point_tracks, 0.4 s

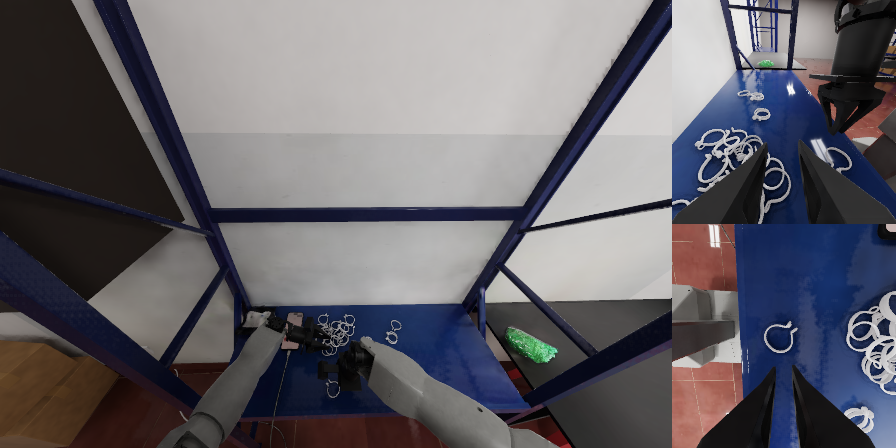R 21 546 657, -26 80 53, -6 -57 82, 19. L -34 461 732, 96 27 1, -13 50 -86, 36. Base. Camera 881, 1 -83 -55
0: (352.7, 366.5, 0.593)
1: (342.6, 387.3, 0.641)
2: (341.6, 373.5, 0.673)
10: (297.5, 334.3, 0.731)
11: (326.0, 350.1, 0.708)
12: (328.5, 335.2, 0.756)
base: (0.000, 0.000, 0.000)

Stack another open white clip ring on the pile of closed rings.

0: (342.6, 384.7, 0.576)
1: (332.2, 405.5, 0.621)
2: (331.9, 390.1, 0.654)
10: (297.6, 334.3, 0.730)
11: (326.0, 350.2, 0.707)
12: (328.5, 335.1, 0.756)
